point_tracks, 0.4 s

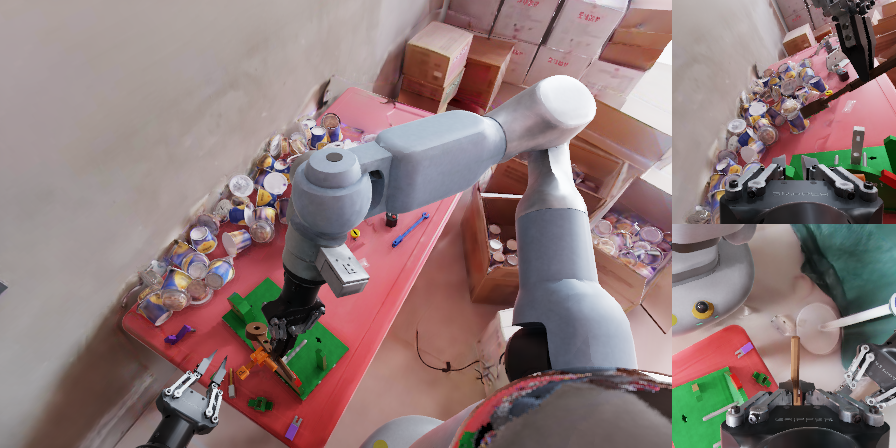R -90 206 594, -30 82 48, -80 6 -59, 8. L -197 225 641, 17 -45 88, 81 58 13, 19. Camera 906, 0 -60 -80
0: (297.2, 299.9, 0.536)
1: (286.2, 353.4, 0.602)
2: (270.0, 358.2, 0.585)
10: (181.2, 421.5, 0.535)
11: (228.6, 363.4, 0.643)
12: (209.3, 351.2, 0.638)

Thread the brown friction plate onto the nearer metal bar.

0: (283.5, 278.8, 0.620)
1: (257.0, 342.0, 0.640)
2: (245.9, 338.5, 0.633)
10: (181.2, 421.6, 0.535)
11: (228.8, 363.5, 0.643)
12: (209.1, 351.1, 0.638)
